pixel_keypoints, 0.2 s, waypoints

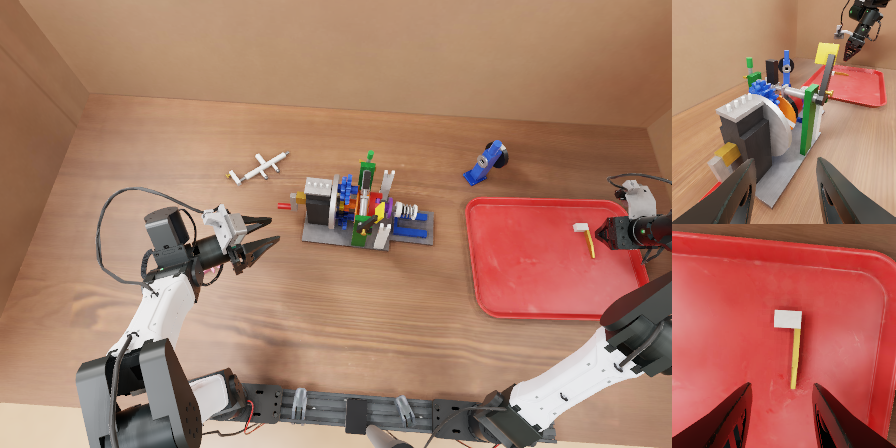R 605 22 848, -3 8 100, 100 -5 4, 40. L -128 13 741, 89 -34 31, 44 82 -37, 41. Camera 868, 2 -40 -92

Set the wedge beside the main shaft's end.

R815511518759519515782518514 L374544500441532498429490501
